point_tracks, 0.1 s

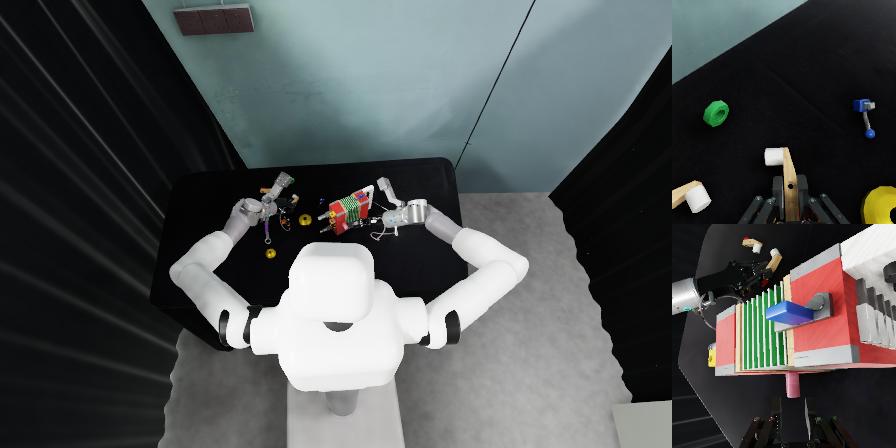R 66 4 1334, -77 16 62, 63 5 77, 22. L -180 -85 1487, 45 -17 88, 79 54 -30, 15. Camera 1278, 0 -48 -88
0: (381.9, 219.7, 1.260)
1: (350.7, 224.8, 1.318)
2: (357.5, 225.3, 1.350)
10: (274.6, 206.9, 1.381)
11: (295.2, 205.6, 1.482)
12: (288.8, 201.1, 1.492)

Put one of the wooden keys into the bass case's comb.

10: (274.5, 207.2, 1.383)
11: (293.8, 204.9, 1.485)
12: (290.1, 202.3, 1.491)
